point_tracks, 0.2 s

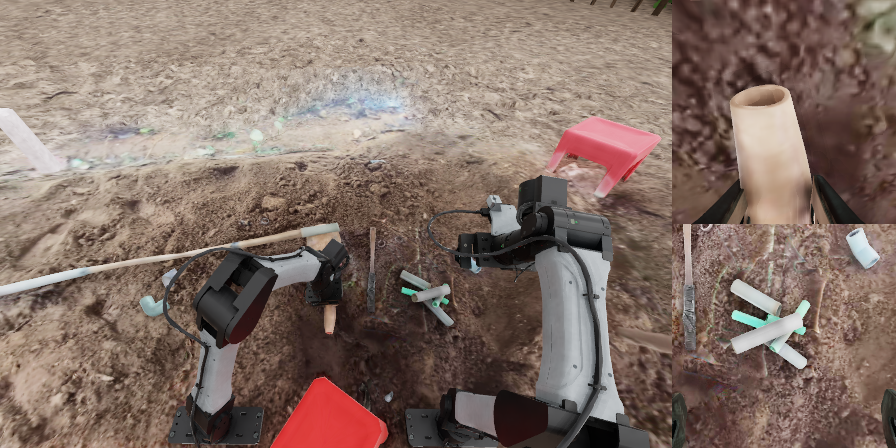R 313 71 622, -3 25 97, 100 5 1, 98. L -20 239 878, 16 62 77, 99 -10 -13, 30. Camera 835, 2 -66 -75
0: (516.4, 247.5, 0.505)
1: (454.1, 255.6, 0.621)
2: (508.4, 258.4, 0.622)
10: (321.3, 284.6, 0.786)
11: (337.5, 302.1, 0.874)
12: (321.3, 303.1, 0.881)

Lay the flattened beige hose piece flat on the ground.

0: (516.4, 247.4, 0.505)
1: (454.1, 255.5, 0.621)
2: (508.4, 258.3, 0.622)
10: (322.4, 284.9, 0.785)
11: (337.6, 302.6, 0.874)
12: (323.7, 303.6, 0.880)
